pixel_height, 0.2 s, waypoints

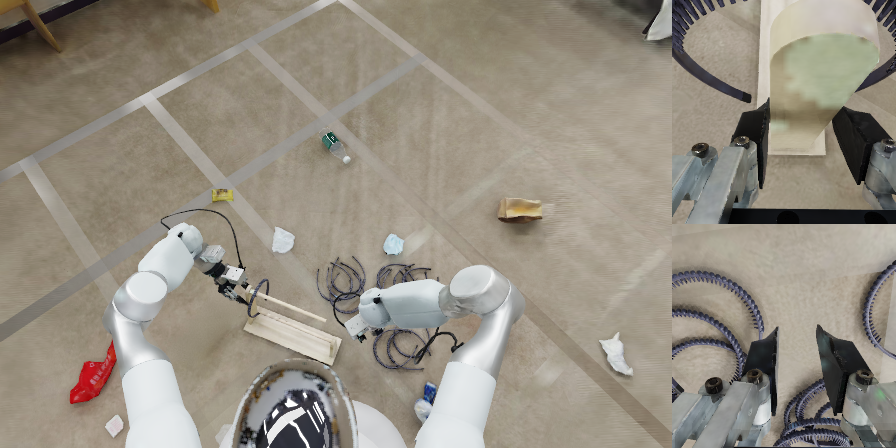R 138 1401 332, 1 100 6, -55 -4 83, 23. L -248 1347 407, 55 76 -35, -37 -16 -92, 38. Camera 1510, 2 89 45, 100 -2 0

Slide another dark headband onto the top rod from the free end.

R372330107498493492499 L251299164500500500462
